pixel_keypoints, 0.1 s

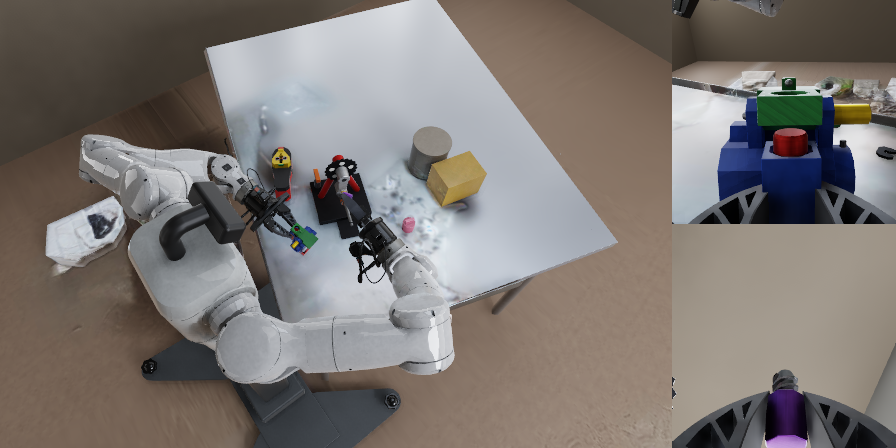R 33 -64 1101, -63 -75 21, -16 -14 -98, 19. L -121 24 1238, 76 65 -9, -63 69 -36, 25. Camera 1199, 0 -51 -86

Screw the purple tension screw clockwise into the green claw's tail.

R543512493510461483509460499 L426472500455516504460509496
